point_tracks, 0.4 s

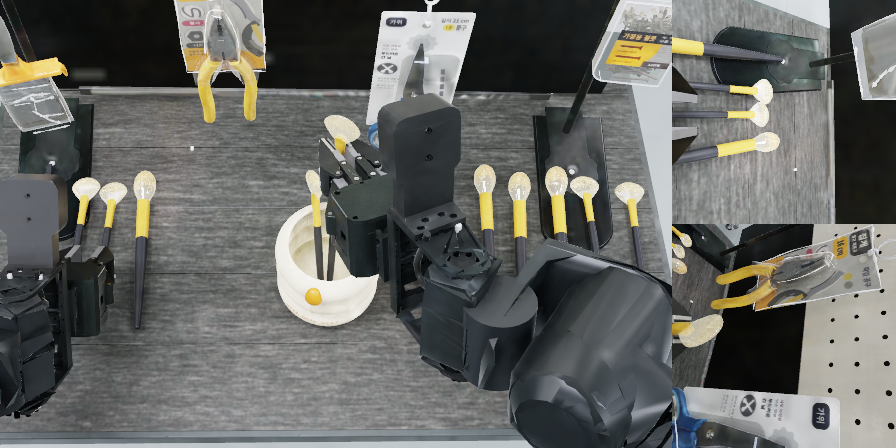R 3 -55 753, -39 -55 74, 92 -28 28, 8. L -250 39 896, 0 -29 96, 100 3 1, 19. Camera 875, 3 -47 -88
0: (403.0, 237.9, 0.664)
1: (324.6, 162.6, 0.749)
2: (354.7, 154.2, 0.756)
10: (51.3, 308.5, 0.781)
11: (106.6, 263.1, 0.896)
12: (67.9, 261.8, 0.896)

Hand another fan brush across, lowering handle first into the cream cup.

0: (398.1, 266.4, 0.710)
1: (328.3, 197.9, 0.800)
2: (348.7, 192.3, 0.806)
10: (63.0, 286.6, 0.812)
11: (116.0, 245.3, 0.927)
12: (77.1, 244.0, 0.927)
